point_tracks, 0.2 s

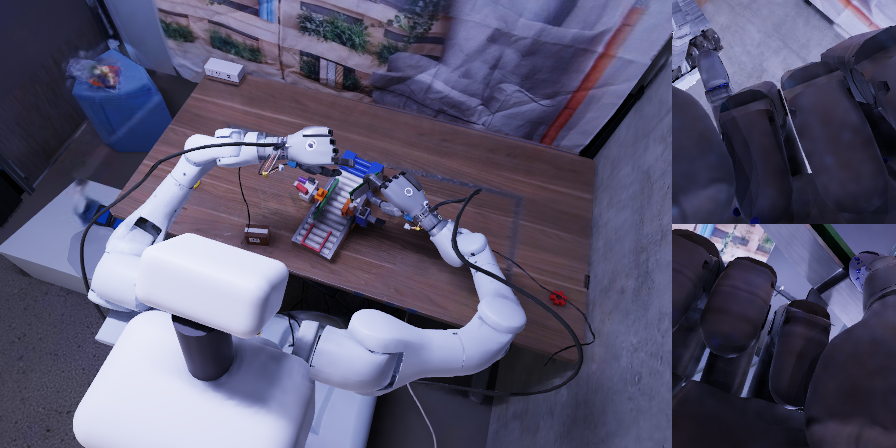R 84 -99 1223, -63 -24 74, 15 90 42, 19, tips -47 -150 237, -45 -178 238, -19 -136 143, 4 -133 146, 21 -137 140. L 23 -140 1135, 53 -3 85, 78 -38 -50, 26, tips -81 148 216, -79 183 216, -35 142 113, -14 142 110, 7 145 107. Camera 1221, 0 -51 -86
0: (399.9, 195.8, 1.135)
1: (366.3, 180.7, 1.215)
2: (368.1, 194.1, 1.231)
3: (-0.047, -0.150, 0.237)
4: (-0.045, -0.178, 0.238)
5: (-0.019, -0.136, 0.143)
6: (0.004, -0.133, 0.146)
7: (0.021, -0.137, 0.140)
10: (318.0, 164.5, 1.034)
11: (352.4, 164.2, 1.124)
12: (337.9, 172.4, 1.147)
13: (-0.081, 0.148, 0.216)
14: (-0.079, 0.183, 0.216)
15: (-0.035, 0.142, 0.113)
16: (-0.014, 0.142, 0.110)
17: (0.007, 0.145, 0.107)

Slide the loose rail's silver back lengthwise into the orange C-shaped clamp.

0: (400.0, 195.8, 1.135)
1: (366.8, 184.0, 1.219)
2: (367.7, 190.8, 1.227)
4: (-0.045, -0.179, 0.238)
5: (-0.019, -0.135, 0.144)
10: (314.6, 167.6, 1.044)
11: (351.4, 168.0, 1.129)
12: (335.5, 173.6, 1.156)
13: (-0.080, 0.148, 0.216)
15: (-0.035, 0.142, 0.114)
